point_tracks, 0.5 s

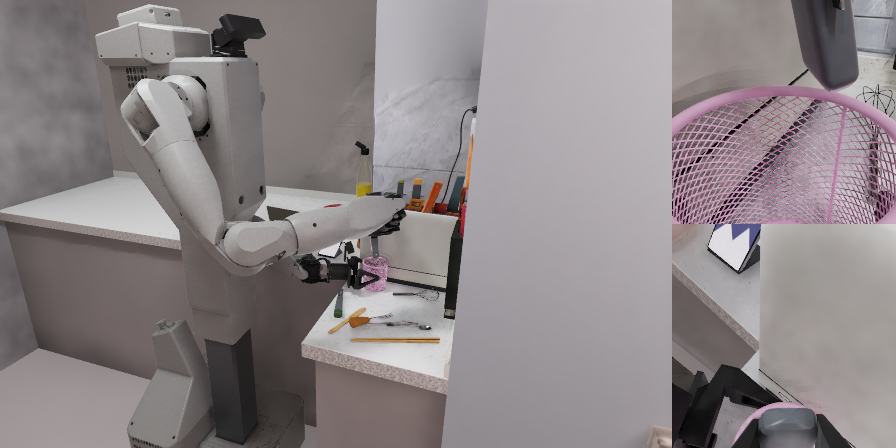R 123 24 1433, -18 31 93, 96 -17 24, 24. L 126 163 1487, 100 3 9, 7 34 -94, 82. Camera 717, 0 -94 -34
0: (384.6, 219.7, 1.321)
1: (367.8, 232.8, 1.428)
2: (380.6, 230.4, 1.439)
10: (338.0, 271.9, 1.477)
11: (376.1, 279.7, 1.439)
12: (371.6, 266.2, 1.535)

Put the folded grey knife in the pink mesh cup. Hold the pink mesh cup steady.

0: (385.0, 225.3, 1.331)
1: (372.1, 232.5, 1.445)
2: (378.1, 232.1, 1.449)
10: (338.1, 271.9, 1.477)
11: (376.0, 279.3, 1.442)
12: (371.7, 266.5, 1.532)
